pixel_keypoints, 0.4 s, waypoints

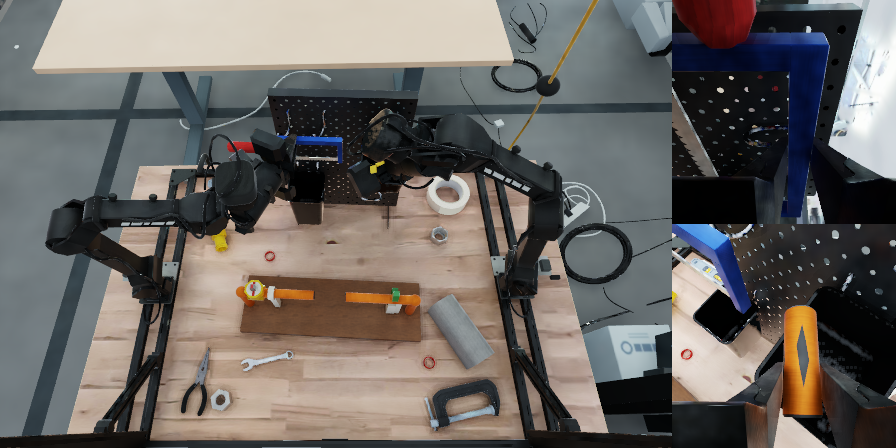R 89 -127 814, -33 -13 94, 83 -51 22, 22. L -87 -168 808, 44 -80 40, -2 -45 -89, 13. Camera 1029, -3 -45 -89

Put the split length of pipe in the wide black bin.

R573400506539407508550397504 L428445500457373507459382493
